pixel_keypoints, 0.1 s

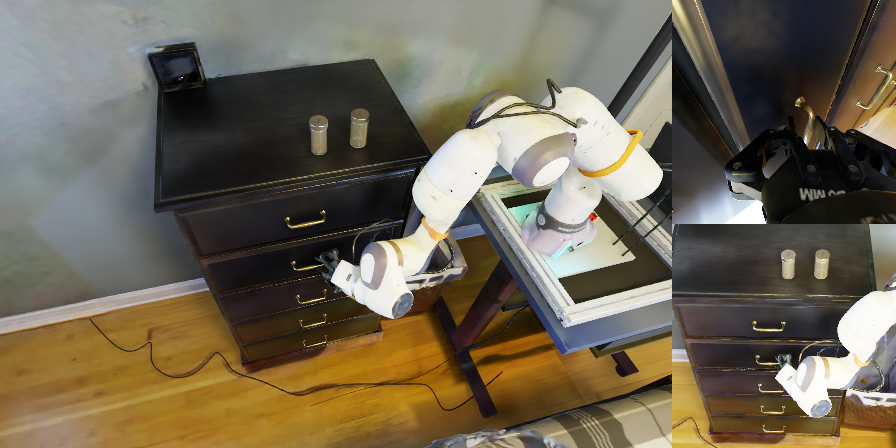R -47 118 1162, -59 -21 78, 11 93 34, 34. Camera 658, 2 -61 -79

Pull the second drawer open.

R504580508478548505481575508
